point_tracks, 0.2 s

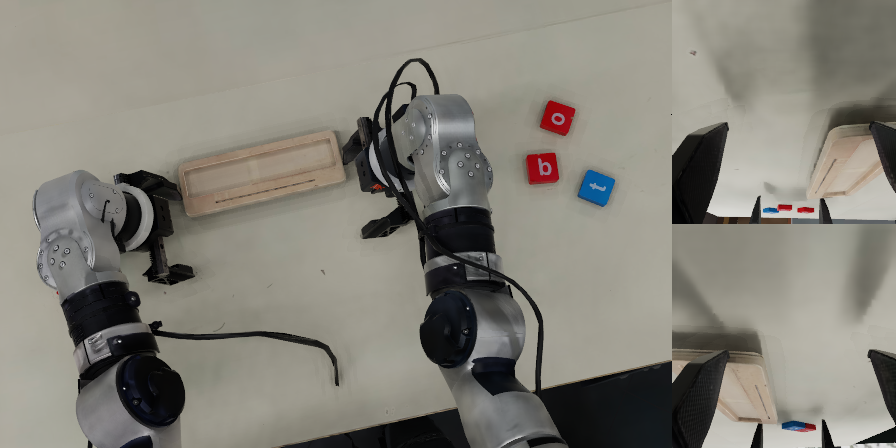R 23 -30 1021, -38 32 86, 21 94 -26, 82. L -164 11 1014, 39 14 91, -23 -94 24, 82. Camera 1013, 0 -24 -97
0: (408.4, 152.3, 0.918)
1: (347.8, 151.9, 1.035)
2: (368.2, 240.9, 1.008)
10: (113.4, 218.4, 0.905)
11: (172.8, 189.8, 1.026)
12: (190.7, 280.6, 1.002)

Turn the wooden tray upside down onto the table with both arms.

0: (407.2, 153.6, 0.916)
1: (345.5, 152.2, 1.032)
2: (365.6, 242.0, 1.006)
10: (115.5, 214.9, 0.902)
11: (175.5, 185.4, 1.023)
12: (193.6, 277.1, 0.999)
